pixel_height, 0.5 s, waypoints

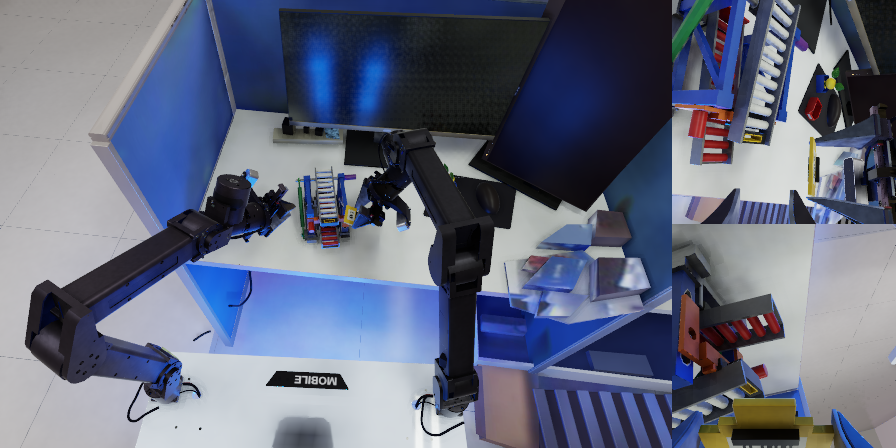R 69 771 543, -55 83 -11, -13 -21 -97, 59. L -88 726 523, 61 55 57, 56 -81 18, 22. Camera 946, 2 83 56, 100 -3 0

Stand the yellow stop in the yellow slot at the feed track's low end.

R313210194487520528487 L288209220500498500499
